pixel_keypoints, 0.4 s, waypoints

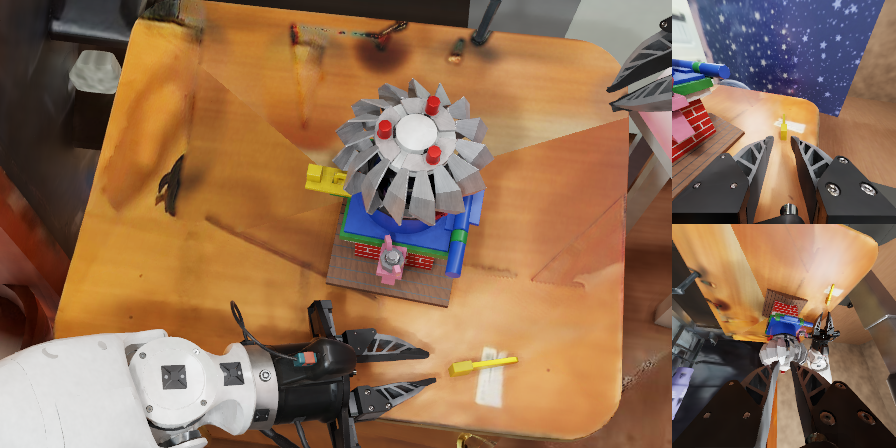R 235 -112 766, -76 33 55, 11 91 -40, 16. L 77 141 907, 91 -1 41, 18 90 -39, 22. Camera 924, 0 -39 -92

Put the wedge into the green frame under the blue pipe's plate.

R897195500782271499790320501 L470736510589756507579687509
